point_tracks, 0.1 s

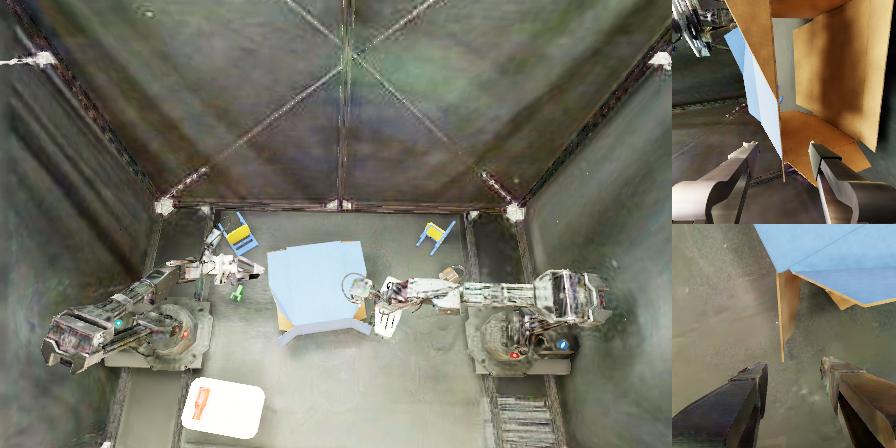R 98 249 1083, -35 45 82, 28 -78 55, 27. L -214 134 1128, 93 3 37, -36 39 85, 43. Camera 1239, 1 -44 -90
0: (394.5, 305.2, 0.984)
1: (371.2, 326.7, 1.070)
2: (375.3, 310.6, 1.096)
10: (212.6, 273.4, 1.083)
11: (255.9, 275.9, 1.155)
12: (260.3, 269.3, 1.101)

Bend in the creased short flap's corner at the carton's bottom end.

0: (394.1, 305.4, 0.985)
1: (370.9, 326.9, 1.071)
2: (375.0, 310.8, 1.096)
10: (220.0, 271.3, 1.090)
11: (263.4, 274.9, 1.156)
12: (267.2, 266.3, 1.103)
